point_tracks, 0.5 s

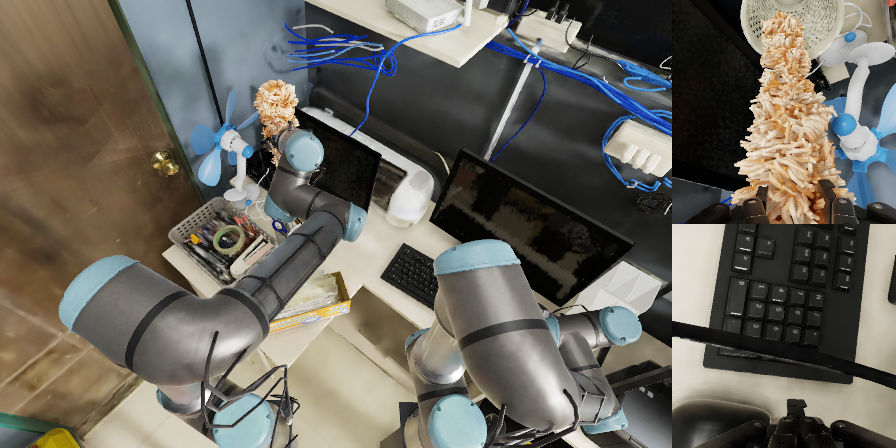R 582 321 1042, 3 38 92, 45 -83 33, 0. L -146 -240 1036, -28 -31 91, -94 26 -20, 43. Camera 1086, 2 -57 -82
0: (569.3, 335.0, 0.931)
1: (544.9, 343.1, 1.038)
2: (546.8, 336.4, 1.045)
10: (290.4, 142.0, 0.927)
11: (271.9, 139.5, 1.030)
12: (294.1, 134.6, 1.043)

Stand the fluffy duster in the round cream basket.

0: (569.4, 335.0, 0.931)
1: (544.9, 343.2, 1.038)
2: (546.8, 336.4, 1.045)
10: (288.0, 166.8, 1.019)
11: (278.5, 164.0, 1.129)
12: (286.0, 162.2, 1.133)
